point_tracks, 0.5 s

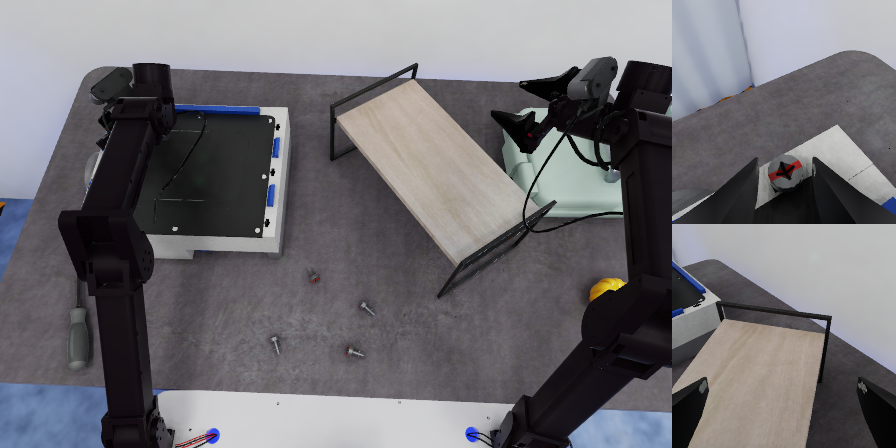R 291 -203 730, -71 -40 59, 67 -64 37, 88. L -449 -220 906, -75 -16 65, 52 -74 42, 30. Camera 861, 1 -45 -89
0: (588.1, 119.8, 0.660)
1: (494.8, 119.0, 0.710)
2: (529.1, 83.6, 0.750)
10: (143.4, 116.4, 0.829)
11: (124.9, 108.5, 0.917)
12: (107.0, 124.2, 0.896)

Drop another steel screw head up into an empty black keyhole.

0: (588.2, 119.7, 0.660)
1: (494.8, 119.0, 0.710)
2: (529.2, 83.4, 0.750)
10: (150.0, 127.2, 0.781)
11: (140.0, 118.1, 0.879)
12: (121.7, 135.6, 0.864)
